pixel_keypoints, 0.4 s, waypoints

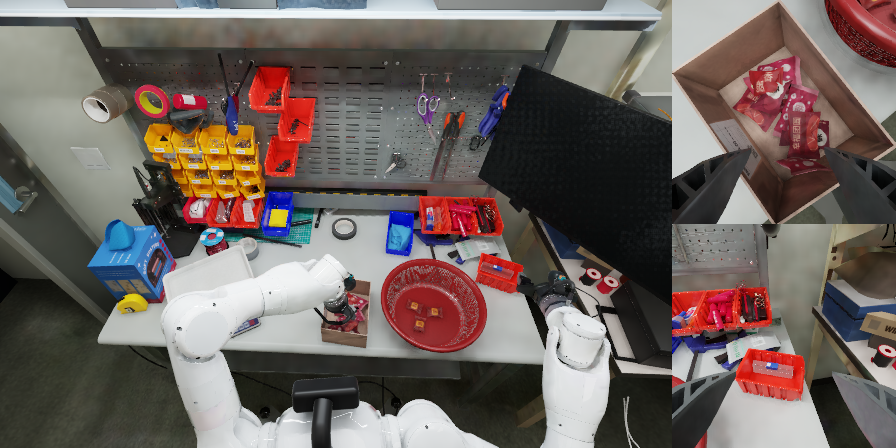R 603 159 1004, 24 -32 92, 97 18 -19, 77. L 16 277 1078, 14 48 87, 72 56 -42, 60. Camera 1120, -2 -67 -74

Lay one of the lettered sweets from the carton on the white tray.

R713609500682574500717584500 L515628565520657560505634552
